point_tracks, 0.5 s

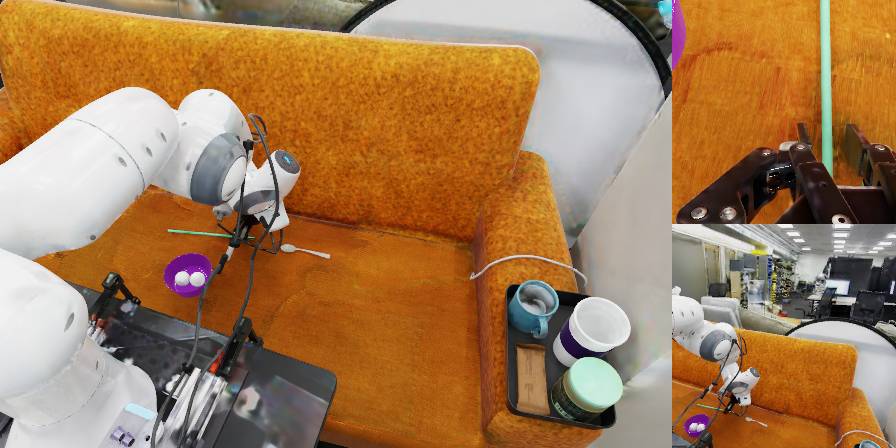R -276 31 1307, -49 51 71, 12 -77 63, 32. Camera 1065, 0 -61 -79
0: (252.4, 212.4, 1.222)
1: (234.3, 242.4, 1.290)
2: (239.1, 227.9, 1.323)

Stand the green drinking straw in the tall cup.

0: (252.6, 211.3, 1.220)
1: (236.3, 236.7, 1.299)
2: (238.1, 231.1, 1.312)
